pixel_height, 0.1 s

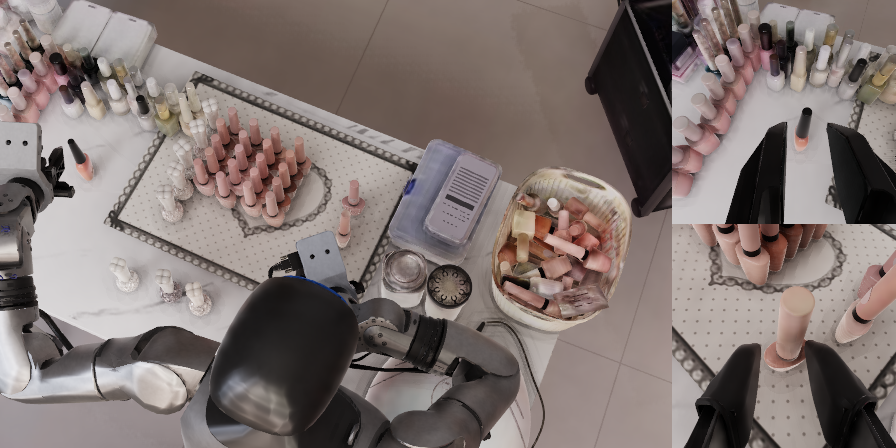R -32 1258 439, -27 62 74, 94 1 35, 26. L -375 1154 557, 5 56 83, 100 0 -6, 22. Camera 1320, 0 93 37, 100 0 0

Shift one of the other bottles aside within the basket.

R313258069503502501502 L049152166500500500501
